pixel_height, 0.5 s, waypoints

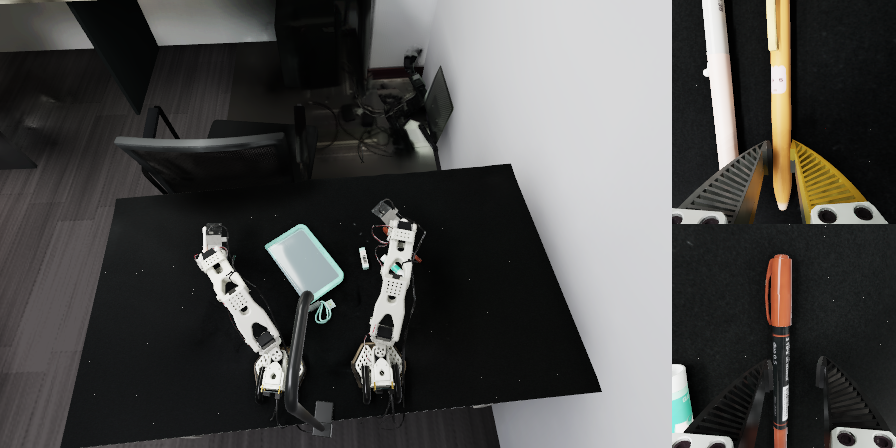R 160 934 495, 7 94 32, 70 -28 66, 25. L -330 965 433, -19 93 32, 98 16 12, 10. Camera 976, -2 87 49, 100 2 0

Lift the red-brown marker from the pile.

R402242015498500500499 L220260036498500499509
